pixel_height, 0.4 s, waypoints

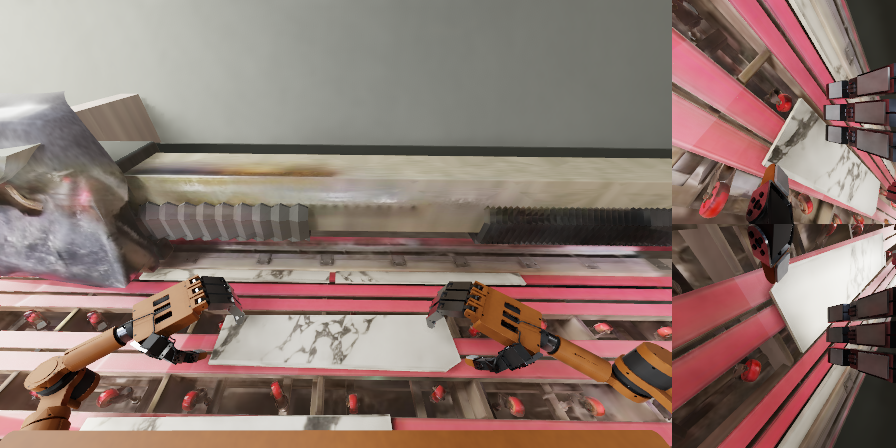R 356 661 280, -7 99 -11, 8 -10 -99, 88, tips -130 -42 141, -192 -139 127, -170 -171 124, -144 -197 111. L -351 658 292, 6 99 -13, 16 12 98, 87, tips -133 49 137, -180 149 124, -154 176 124, -128 201 112. Base. Camera 716, 0 63 77, 100 -1 0

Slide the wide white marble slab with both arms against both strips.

R461321054506529501514t501504503i481487492m481487491r482486492 L209318055509471499515t500496503i484513493m485514494r485514493 B500500500
